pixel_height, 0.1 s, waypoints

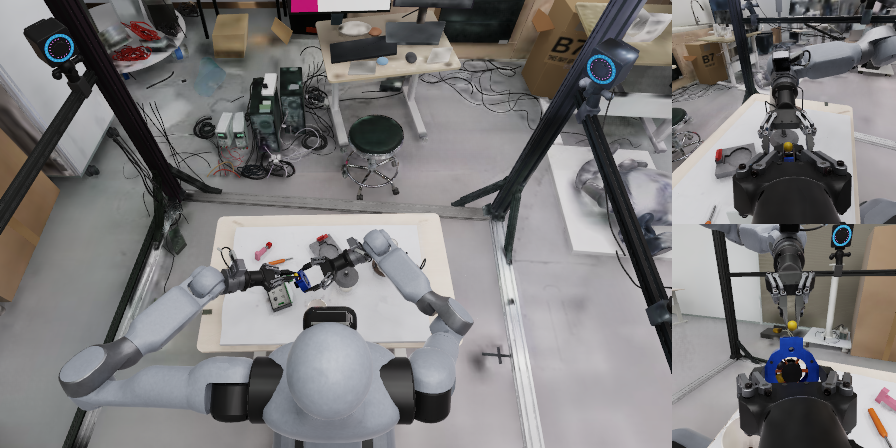R -121 1264 568, -89 28 -35, -36 -1 93, 76. L -141 1199 561, 81 50 31, 35 1 -94, 13. Camera 1459, 0 84 54, 100 0 0

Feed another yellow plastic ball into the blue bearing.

R302282195500500500459 L297276251500500499487
